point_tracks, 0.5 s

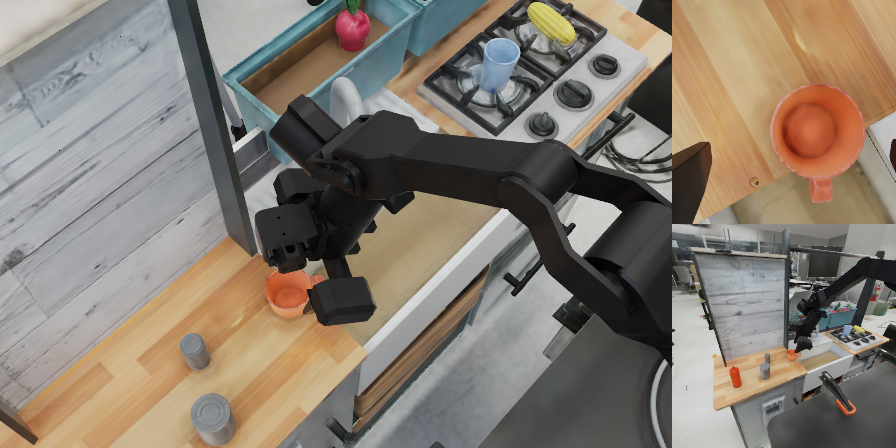R -40 61 849, -38 57 73, -30 -82 48, 79. Camera 966, 0 -50 -86
0: (341.5, 217.1, 0.762)
1: (313.3, 314.7, 0.826)
2: (289.1, 240.8, 0.873)

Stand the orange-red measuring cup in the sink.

0: (331.2, 224.3, 0.796)
1: (305.9, 318.4, 0.859)
2: (283.0, 246.7, 0.908)
